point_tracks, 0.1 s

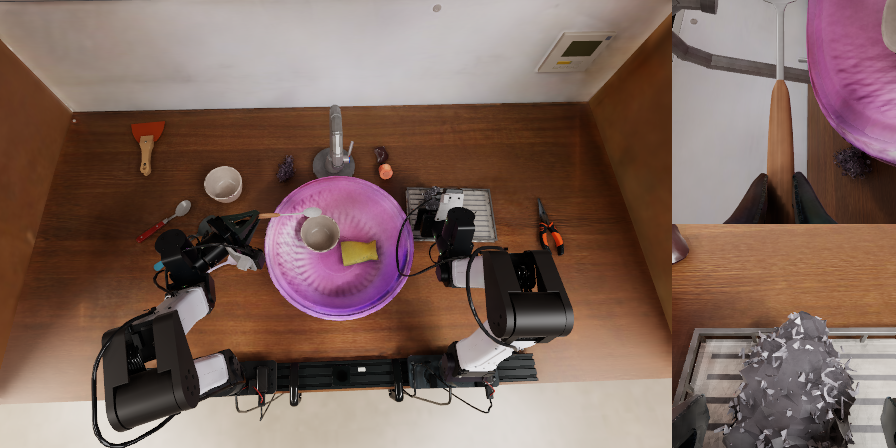R 262 -47 947, 1 -61 79, 100 2 1, 78. L -181 -16 805, 68 -62 39, 5 57 82, 12. Camera 915, 1 -36 -93
0: (446.4, 235.4, 0.852)
1: (417.0, 205.7, 0.946)
2: (454.2, 206.6, 0.947)
10: (211.0, 251.7, 0.758)
11: (256.4, 220.9, 0.818)
12: (253.1, 212.5, 0.792)

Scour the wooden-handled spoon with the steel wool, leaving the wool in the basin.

0: (445.1, 241.6, 0.861)
1: (416.8, 213.7, 0.959)
2: (451.5, 214.5, 0.960)
10: (211.0, 251.7, 0.758)
11: (255.9, 219.3, 0.813)
12: (253.8, 214.1, 0.797)
